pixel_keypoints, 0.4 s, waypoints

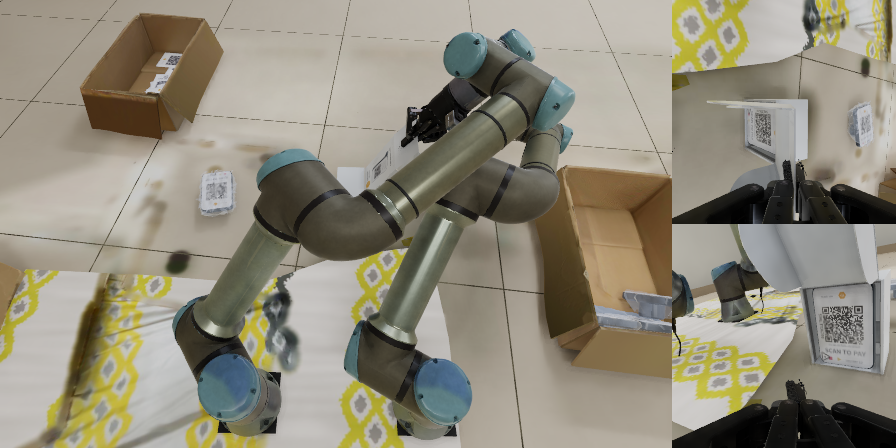R 267 -98 1136, -78 63 -3, -51 -60 62, 0. L 175 -205 934, -56 42 71, -83 -34 -45, 2. Camera 1005, -1 -54 -84

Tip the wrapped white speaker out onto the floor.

R618415502589454504586450499 L610332499571377502576381498
